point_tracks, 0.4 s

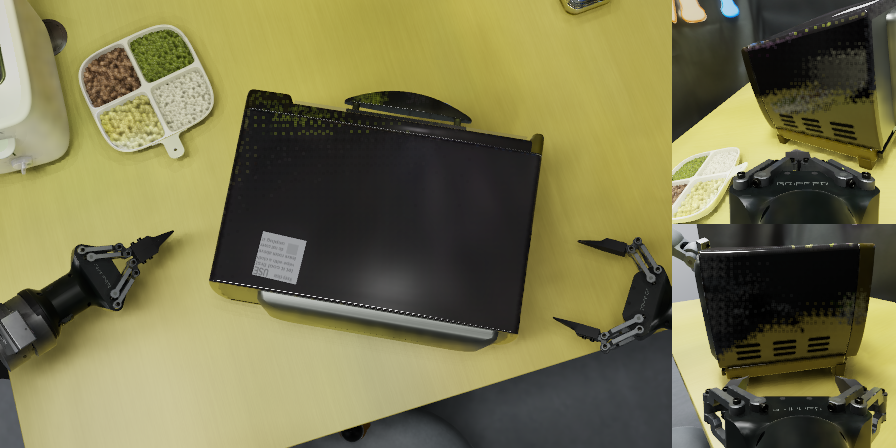R 291 70 1093, -88 -25 41, 36 -91 20, 102. L -213 13 1091, 74 -51 43, 52 85 12, 0. Camera 1146, 0 -21 -98
0: (662.7, 306.7, 1.044)
1: (550.5, 324.0, 1.081)
2: (579.5, 235.1, 1.105)
10: (85.5, 286.0, 1.039)
11: (172.0, 241.1, 1.092)
12: (163.4, 227.8, 1.089)

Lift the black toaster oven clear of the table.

0: (656.0, 298.4, 1.059)
1: (547.1, 323.3, 1.092)
2: (568.8, 233.1, 1.118)
10: (101.7, 284.7, 1.060)
11: (186.7, 241.8, 1.111)
12: (178.6, 228.5, 1.109)
